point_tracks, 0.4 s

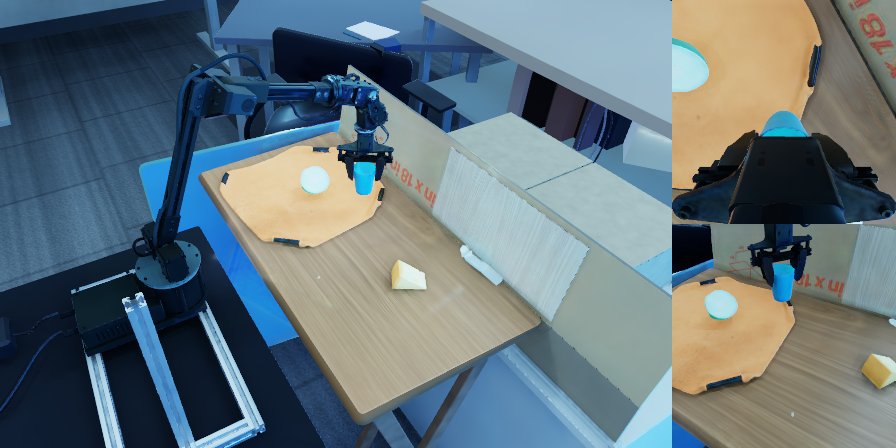R 53 -96 994, 2 76 66, 100 5 -8, 42. Camera 670, 0 -76 -65
0: (365.7, 114.7, 0.915)
1: (347.6, 171.5, 0.997)
2: (381.3, 173.0, 0.991)

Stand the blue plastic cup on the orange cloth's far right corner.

0: (369.1, 107.9, 0.959)
1: (361.8, 163.6, 1.037)
2: (372.2, 164.0, 1.036)
